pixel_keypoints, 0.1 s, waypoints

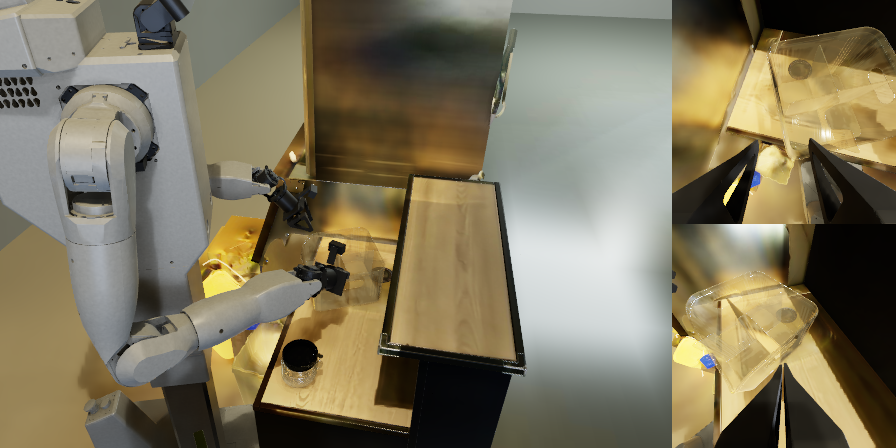R 17 153 1488, 43 5 90, 86 28 -43, 2. L -88 -1 1697, 63 63 45, 2 57 -82, 59. Camera 1135, 0 -83 -56

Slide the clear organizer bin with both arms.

R486595518500588518509594516 L456478507480524504481502509
